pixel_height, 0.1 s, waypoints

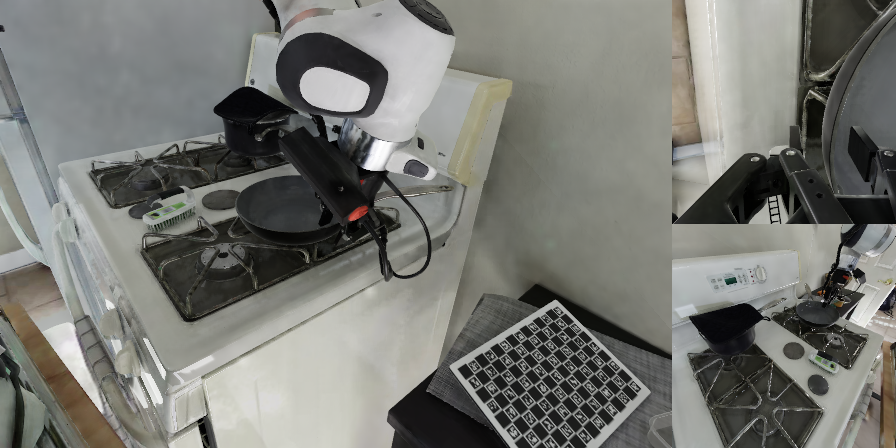R 9 341 535, -24 93 29, -60 -37 71, 40. Camera 409, 2 53 85, 100 -4 0

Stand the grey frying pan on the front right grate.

R330229069500501500460
